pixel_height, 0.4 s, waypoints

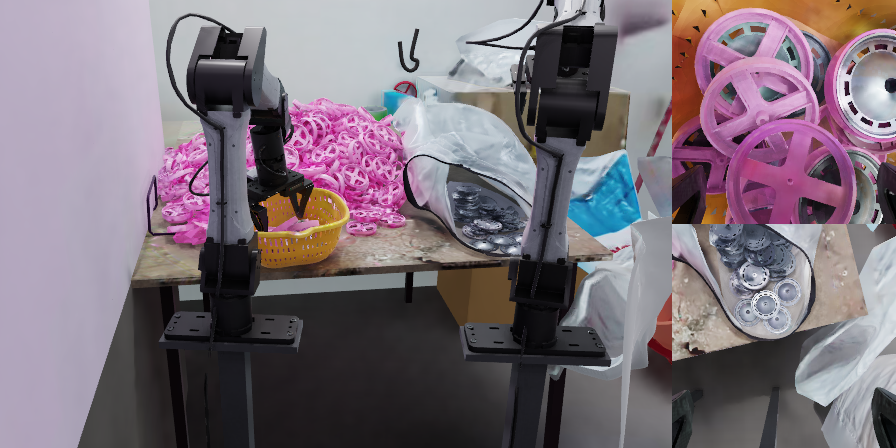R 369 247 1122, 4 90 44, 100 -1 -8, 98. L -105 484 1184, 11 99 12, 72 -16 68, 91. Camera 554, 0 38 92, 100 -1 0

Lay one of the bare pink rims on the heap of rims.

R549109307500500500501 L282224063499500498501
